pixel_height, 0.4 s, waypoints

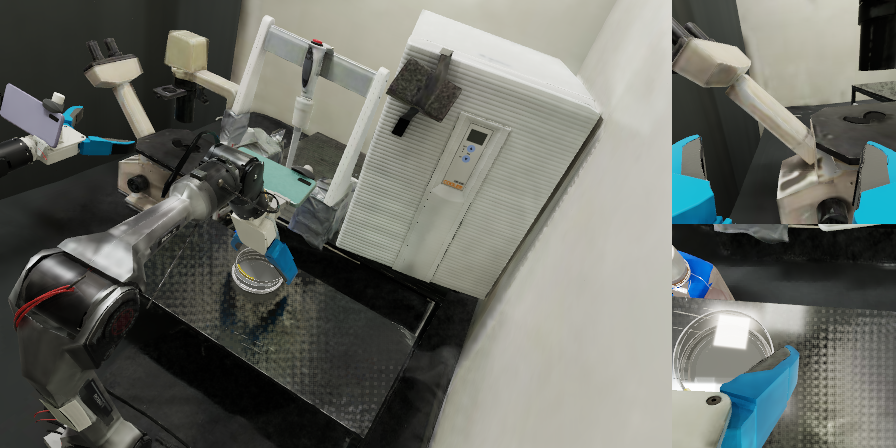R 16 589 696, 23 84 49, 89 2 -46, 106. L -412 573 1051, 40 -1 92, 91 10 -40, 147. Camera 780, 15 55 82, 96 -27 0

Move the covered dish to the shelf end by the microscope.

R263263189499501501519 L110128207
